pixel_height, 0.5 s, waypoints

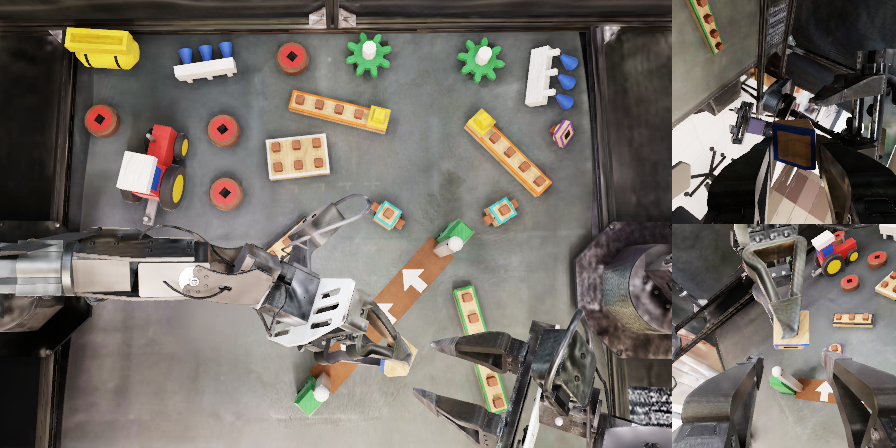R 96 569 -79, -87 44 23, 43 43 80, 44. L 53 581 -65, 83 42 -37, 51 -84 18, 30. Camera 861, 0 99 12, 100 1 0

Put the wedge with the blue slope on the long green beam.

R477367295501499500501 L388344240523512507470
